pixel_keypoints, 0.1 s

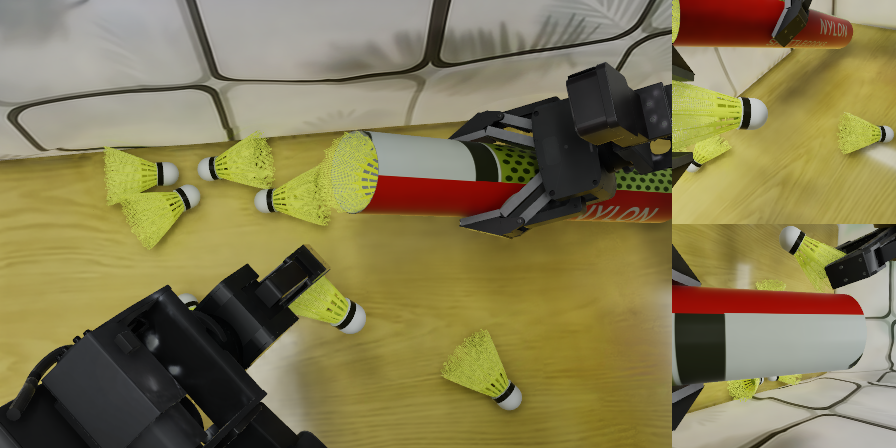R 115 -36 709, -84 23 49, -13 -96 23, 66. L -37 49 646, 38 -27 88, -62 63 47, 53. Camera 844, 0 -31 -95

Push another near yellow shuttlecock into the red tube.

R763384500633476507624405493 L344663429397584440442496436
